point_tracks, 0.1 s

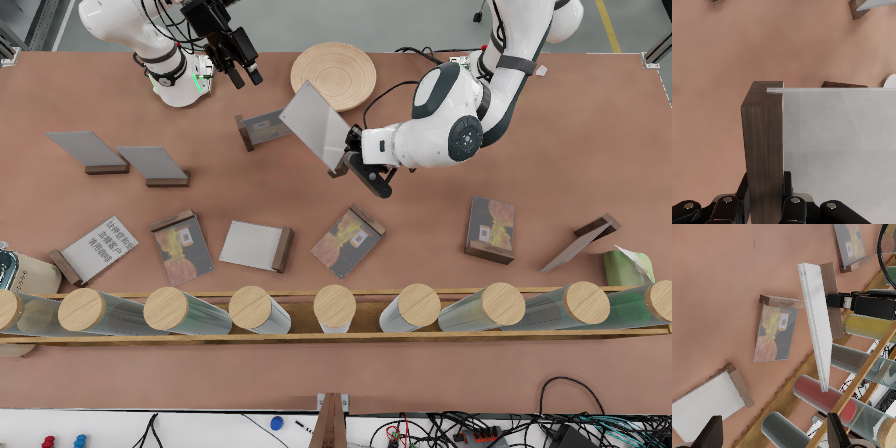R -184 -297 771, 43 71 56, 65 18 -74, 75. L 41 -174 876, -47 -11 87, -66 -61 -43, 24. Camera 1046, 0 -35 -94
0: (214.1, 26.9, 0.705)
1: (239.0, 86.3, 0.806)
2: (260.3, 81.6, 0.737)
10: (381.8, 148.3, 0.771)
11: (347.0, 145.3, 0.867)
12: (358.7, 158.0, 0.886)

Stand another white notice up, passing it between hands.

0: (225.4, 27.8, 0.702)
1: (250.3, 88.8, 0.798)
2: (273.9, 79.7, 0.728)
10: (369.3, 162.3, 0.762)
11: (338.6, 157.7, 0.861)
12: (343.5, 164.0, 0.870)
